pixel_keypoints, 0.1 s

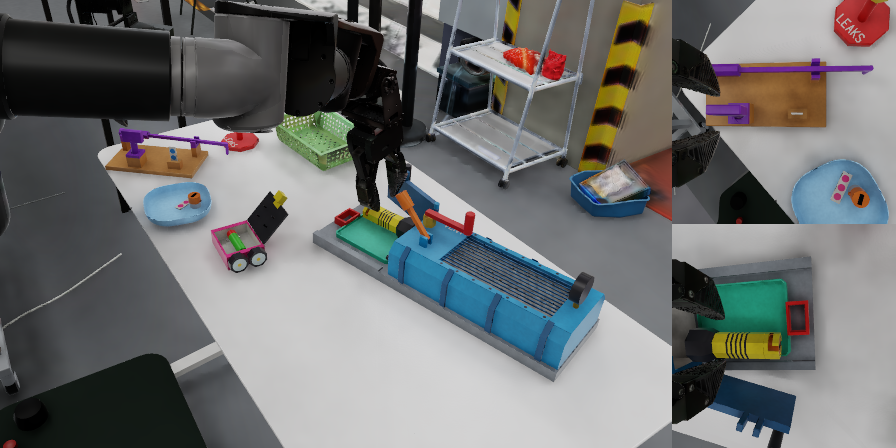R 90 -40 1117, 17 74 65, 68 -57 46, 43. L -445 -227 1321, -1 80 59, -18 58 -79, 39. Camera 722, 0 -81 -59

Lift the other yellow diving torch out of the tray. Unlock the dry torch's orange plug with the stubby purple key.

R543387504541480505561455502 L284267505290355506301339502
